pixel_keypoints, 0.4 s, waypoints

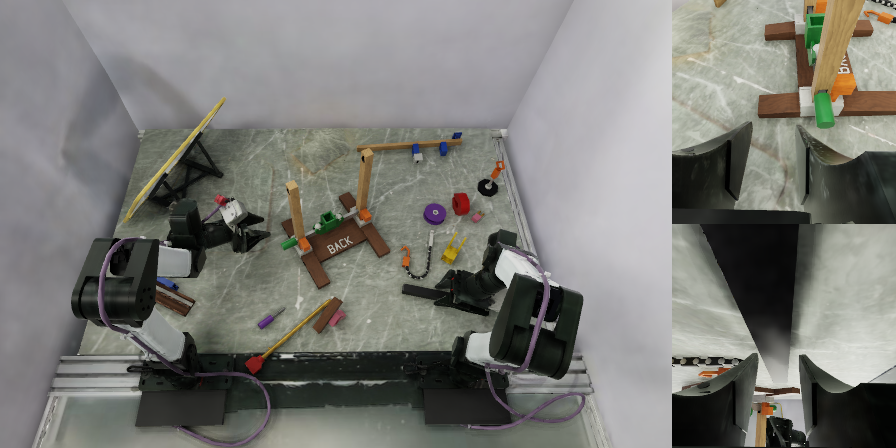R 261 177 1000, -26 45 85, -21 84 -50, 39. L -183 6 1009, 86 -30 41, 47 79 -40, 42. Camera 963, 1 -51 -86

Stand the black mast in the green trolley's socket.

R631582501606591499605621502 L380527501432520501421488505
